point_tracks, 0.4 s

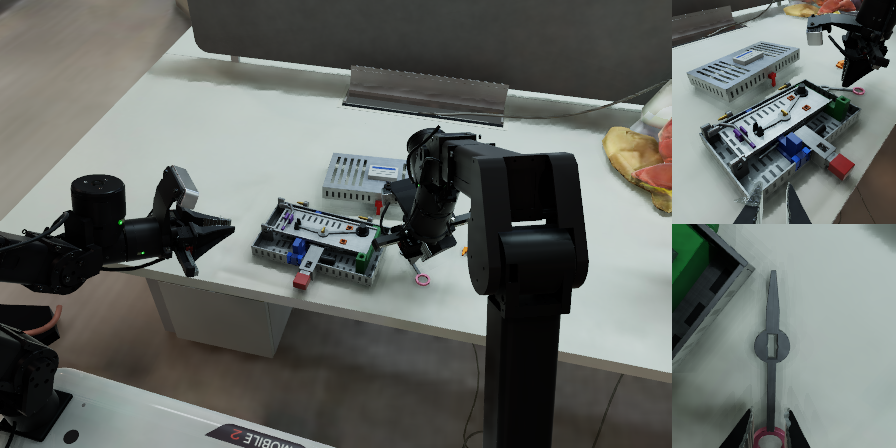R 132 54 892, -6 58 81, 94 -25 24, 17. L -167 5 821, 85 -13 51, 47 61 -63, 13. Camera 690, 0 -71 -70
0: (431.9, 213.4, 0.794)
1: (406.9, 260.5, 0.887)
2: (427.4, 254.5, 0.896)
10: (142.0, 239.3, 0.760)
11: (228.5, 234.6, 0.811)
12: (220.8, 220.9, 0.832)

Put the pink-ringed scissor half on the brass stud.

0: (430.0, 219.9, 0.807)
1: (405.1, 266.3, 0.899)
2: (425.8, 260.3, 0.908)
10: (142.0, 239.4, 0.760)
11: (228.4, 234.6, 0.811)
12: (220.8, 221.1, 0.832)
